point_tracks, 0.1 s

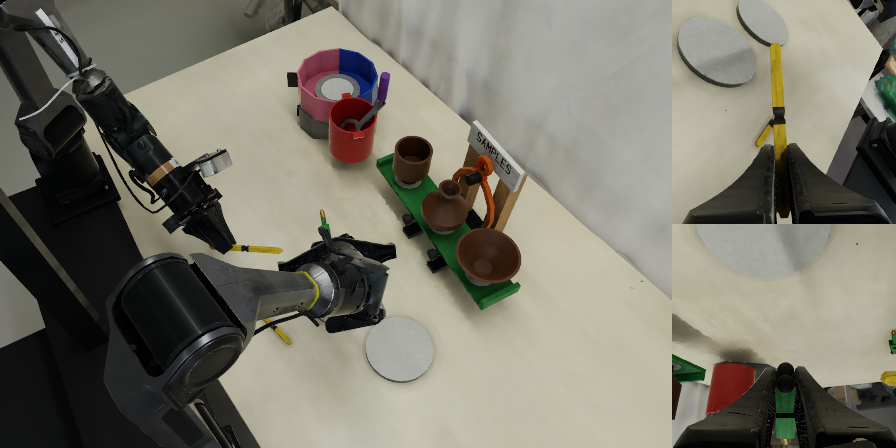R -10 42 862, -17 -14 98, -98 16 -14, 11. L -174 29 891, 63 77 13, -17 30 -94, 7. Camera 870, 1 -57 -82
0: (343.7, 269.1, 0.745)
1: (339.7, 249.8, 0.864)
2: (319.4, 253.3, 0.860)
10: (173.7, 183.0, 0.875)
11: (221.8, 245.4, 0.878)
12: (227.9, 239.6, 0.903)

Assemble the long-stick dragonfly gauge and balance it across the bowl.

0: (345.8, 264.4, 0.740)
1: (338.3, 244.4, 0.858)
2: (325.3, 246.7, 0.855)
10: (173.8, 181.1, 0.856)
11: (228.1, 239.6, 0.854)
12: (231.2, 237.5, 0.874)
